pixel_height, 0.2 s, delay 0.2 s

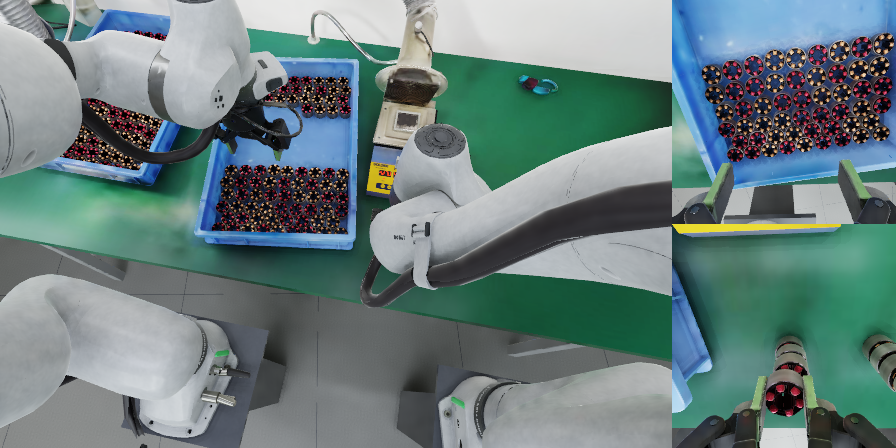R 135 744 300, -1 100 -1, 98 1 -18, 34. L -166 626 435, 0 100 0, 98 0 -18, 91. Camera 831, 0 91 40, 100 0 0

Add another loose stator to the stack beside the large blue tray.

R401235086500500499466 L257154204500500500499
